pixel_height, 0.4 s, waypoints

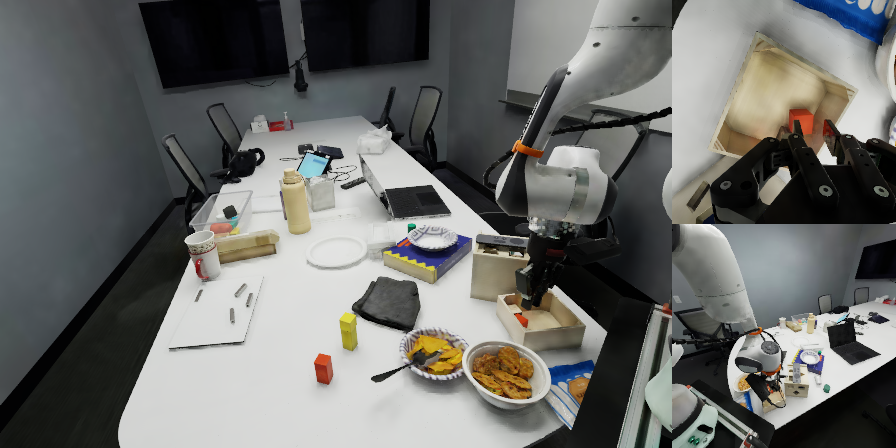R 383 544 645, -17 98 -11, -87 -21 -45, 30. Camera 630, -4 43 90, 99 10 0

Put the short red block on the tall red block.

R526318042501499503499
